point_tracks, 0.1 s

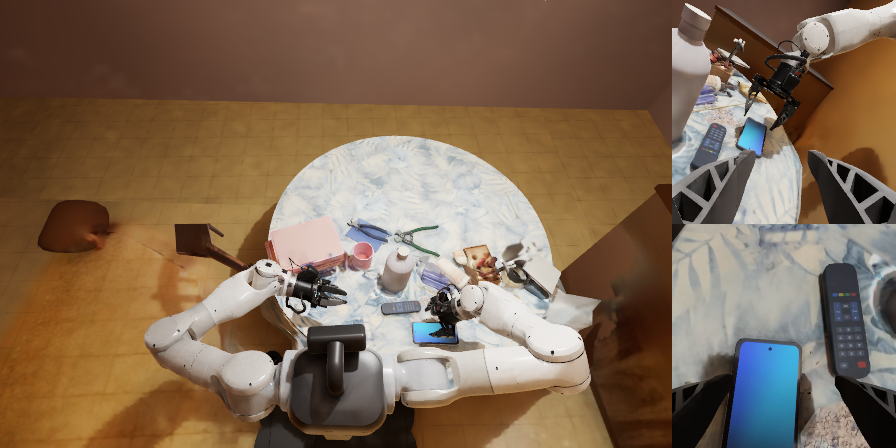R 331 339 1267, -41 48 78, -4 -86 51, 81. L 20 236 1165, 96 26 8, -4 41 -91, 40. Camera 1337, -1 -54 -84
0: (454.6, 312.0, 1.174)
1: (434.3, 337.0, 1.241)
2: (429.1, 307.8, 1.293)
10: (305.8, 288.8, 1.156)
11: (342.1, 303.9, 1.138)
12: (342.5, 292.6, 1.192)

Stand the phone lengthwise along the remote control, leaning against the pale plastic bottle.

0: (456.2, 310.4, 1.197)
1: (438.4, 339.3, 1.250)
2: (433.8, 311.8, 1.316)
10: (305.8, 288.8, 1.156)
11: (342.1, 303.9, 1.137)
12: (342.6, 292.6, 1.192)
